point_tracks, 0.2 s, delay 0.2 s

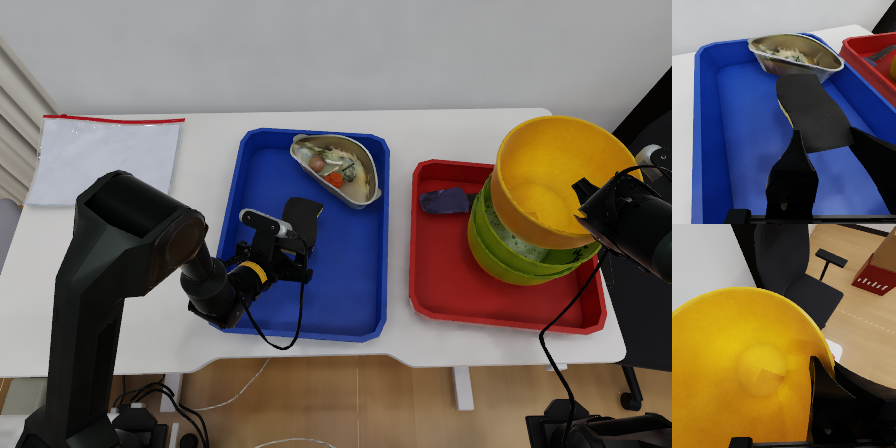R 405 5 639, 51 7 86, 48 81 -35, 6. L -80 42 822, 39 -32 86, 90 34 -28, 55. Camera 849, 0 -45 -89
0: (616.8, 221.3, 0.536)
1: (607.4, 220.2, 0.644)
2: (620.1, 234.8, 0.635)
10: (258.1, 273.0, 0.719)
11: (310.6, 253.6, 0.812)
12: (276.1, 239.4, 0.833)

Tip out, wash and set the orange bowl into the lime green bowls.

0: (617.4, 222.3, 0.537)
1: (610.2, 224.0, 0.643)
2: (619.6, 235.2, 0.636)
10: (258.1, 272.5, 0.719)
11: (302.2, 249.6, 0.817)
12: (284.6, 242.4, 0.827)
